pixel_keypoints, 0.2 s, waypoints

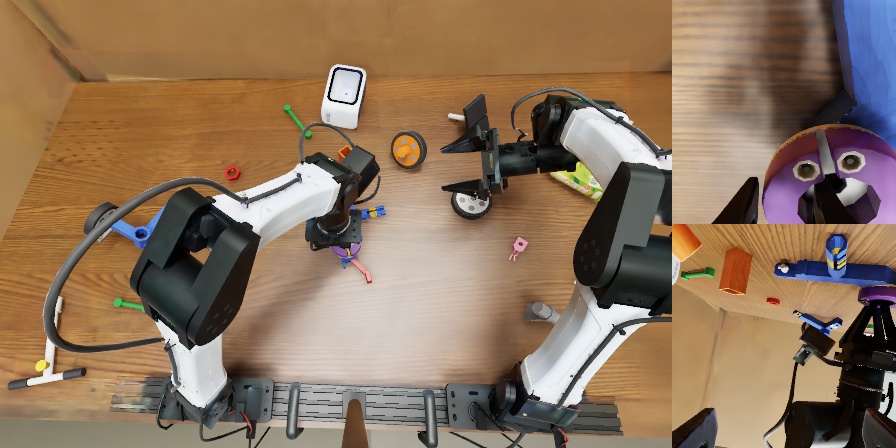R 205 -101 676, -88 7 48, -4 98 -20, 71. L -2 37 756, 2 40 92, 100 5 -4, 24. Camera 748, -5 -38 -92

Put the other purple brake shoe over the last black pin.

R683403498611380500611455499 L499483477509522480491520480
